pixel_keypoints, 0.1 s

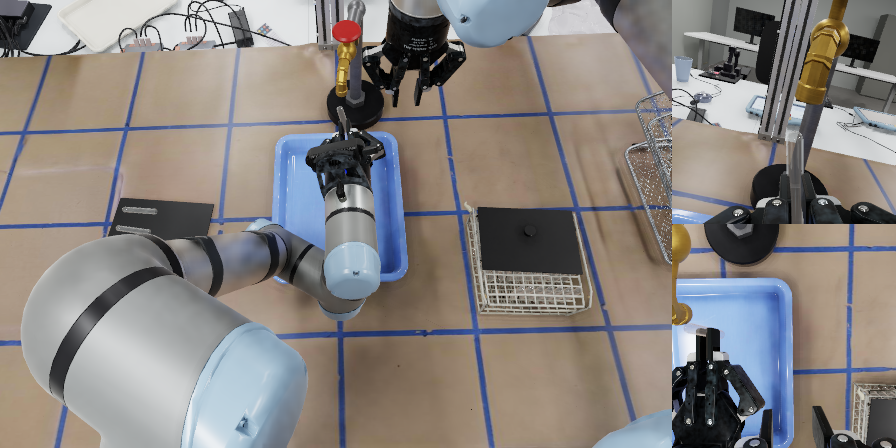R 104 -189 638, 3 41 91, 100 -4 -2, 30. L 17 -172 774, -2 -79 61, 96 -18 -20, 10. Camera 806, -3 -41 -91

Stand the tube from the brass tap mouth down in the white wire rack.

R527237537507330530542328530 L522469471524378452512379446
